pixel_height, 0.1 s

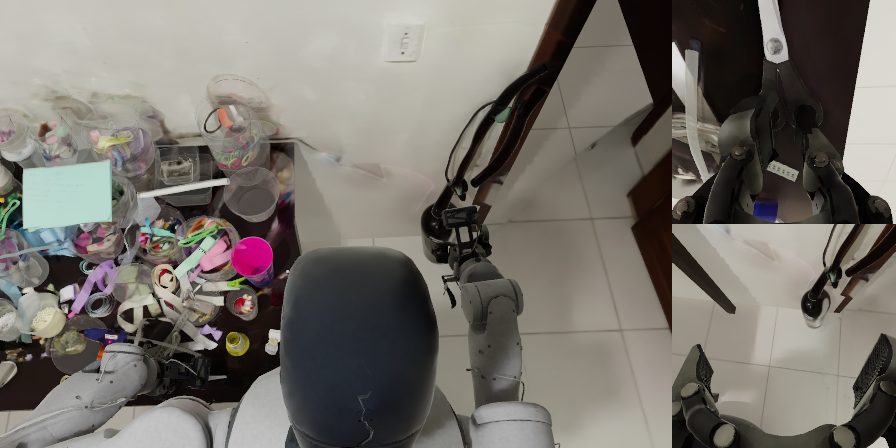R 246 1150 485, -13 58 81, 99 0 16, 121. L -400 1327 191, 15 99 8, -5 9 -99, 13. Camera 1345, -1 91 41, 100 2 0

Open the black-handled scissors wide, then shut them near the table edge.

L175382017499500500512
